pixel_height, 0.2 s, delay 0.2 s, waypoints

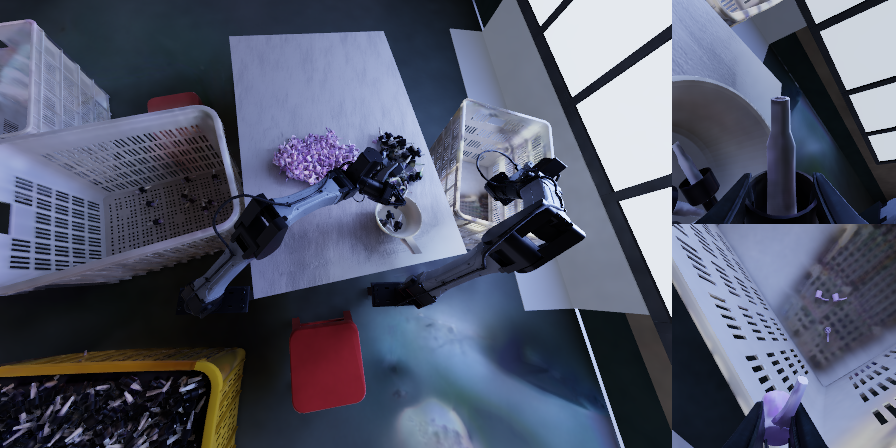R 646 655 355, 23 85 46, 70 19 -69, 14. L 265 605 266, 92 31 -25, 16 -86 -49, 29. Camera 745, 9 95 29, 100 -9 0

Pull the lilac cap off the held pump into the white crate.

R493192068487509498486 L400201137507505495471
